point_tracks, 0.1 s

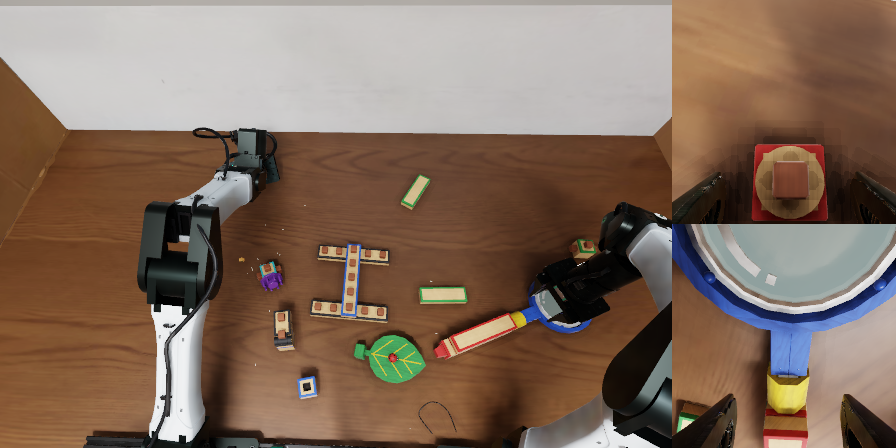R 393 154 689, -20 54 82, 36 82 -45, 48. L -204 -141 935, -16 -25 96, 97 -24 10, 58. Camera 754, -2 -49 -87
0: (593.1, 279.3, 0.591)
1: (532.9, 289.4, 0.704)
2: (555.1, 322.3, 0.674)
10: (253.8, 174.3, 0.820)
11: (271.3, 165.5, 0.939)
12: (241.0, 172.2, 0.931)

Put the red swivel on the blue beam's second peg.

0: (593.1, 279.3, 0.591)
1: (532.6, 289.2, 0.705)
2: (555.1, 322.5, 0.674)
10: (253.8, 174.3, 0.820)
11: (270.5, 165.6, 0.939)
12: (241.9, 172.1, 0.931)
